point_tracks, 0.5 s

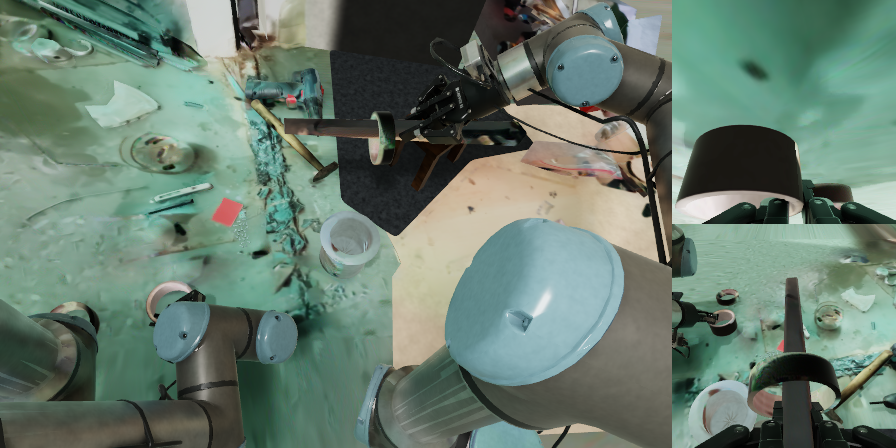R 124 -165 772, -78 32 53, -5 -88 46, 23. L -331 185 835, -80 6 60, -29 83 -48, 13. Camera 866, 11 -47 -88
0: (472.7, 96.1, 0.708)
1: (408.9, 138.9, 0.762)
2: (405.8, 119.4, 0.782)
10: (199.0, 327.3, 0.763)
11: (155.6, 330.6, 0.827)
12: (164.0, 314.3, 0.843)

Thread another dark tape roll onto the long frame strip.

0: (472.7, 96.1, 0.708)
1: (408.0, 133.6, 0.767)
2: (406.5, 124.4, 0.777)
10: (186.1, 266.7, 0.696)
11: (171.6, 281.8, 0.795)
12: (176.7, 271.5, 0.803)
